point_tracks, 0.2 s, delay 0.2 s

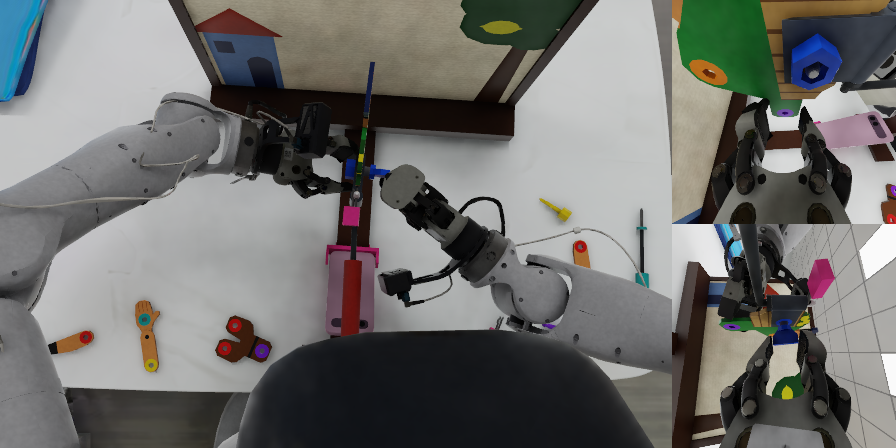R 71 -57 820, -79 -61 -4, 6 -1 -100, 34. L 25 -76 898, 94 17 29, -12 98 -18, 37. Camera 1072, 0 -17 -99
0: (459.1, 236.1, 0.825)
1: (386.0, 182.7, 0.847)
2: (392.1, 179.3, 0.793)
10: (273.0, 155.9, 0.864)
11: (350.5, 191.3, 0.893)
12: (355.0, 153.7, 0.903)

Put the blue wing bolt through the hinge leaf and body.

0: (461.4, 235.5, 0.802)
1: (387.0, 183.1, 0.825)
2: (389.6, 177.6, 0.806)
10: (272.9, 155.6, 0.864)
11: (351.8, 178.8, 0.896)
12: (353.4, 165.7, 0.900)
